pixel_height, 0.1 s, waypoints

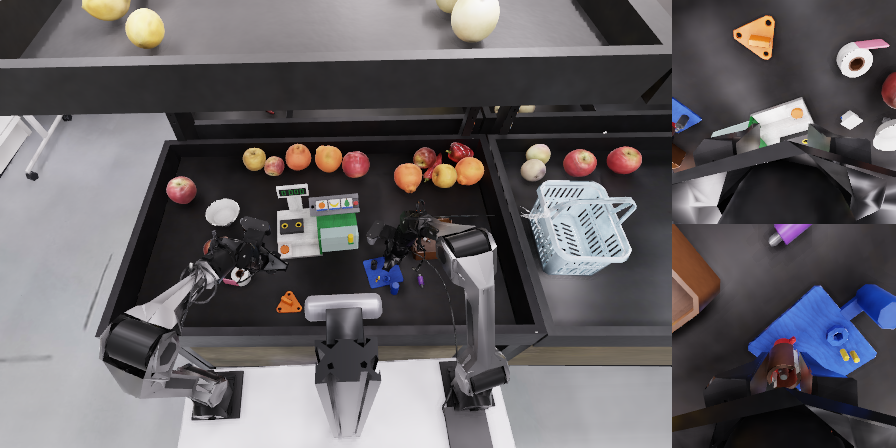R 146 1039 542, -15 99 6, -50 -3 -87, 27. L -198 882 458, 14 91 38, -95 1 32, 49. Camera 1084, -2 84 54, 100 2 0

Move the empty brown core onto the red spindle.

R391260033501502500473 L267260203500500500499
